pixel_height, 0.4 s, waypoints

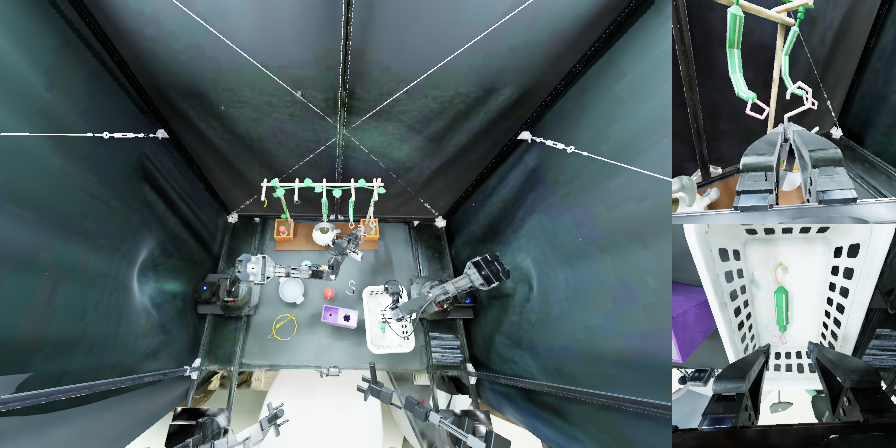R 251 1099 103, -1 100 0, 100 1 5, 42. L 113 974 444, 52 -9 85, 83 -18 -53, 3. Camera 1254, 2 90 44, 100 -2 0

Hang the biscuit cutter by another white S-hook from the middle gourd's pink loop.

R390318154501500499501 L357232281500496500497
